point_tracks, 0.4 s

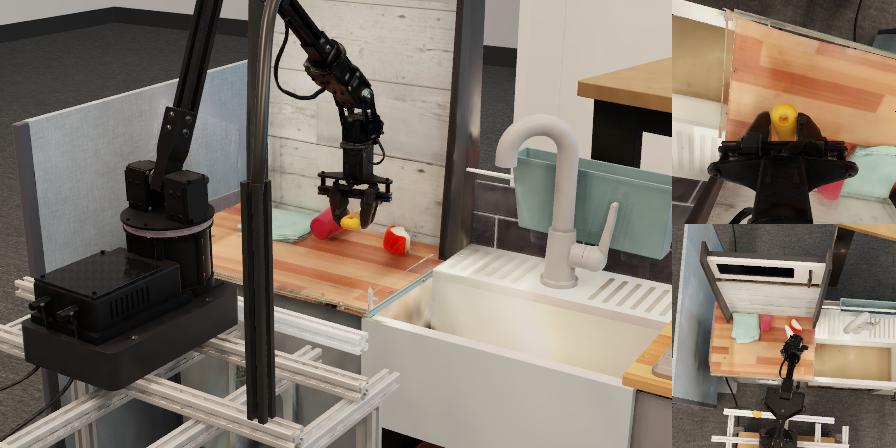R 24 -11 1411, 0 94 33, -94 -11 32, 25. Camera 534, 0 -94 -33
0: (354.7, 125.5, 1.371)
1: (370.8, 217.6, 1.404)
2: (337.7, 213.7, 1.419)

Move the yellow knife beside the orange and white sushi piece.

0: (368.9, 131.0, 1.367)
1: (374.4, 222.7, 1.401)
2: (362.0, 219.6, 1.413)
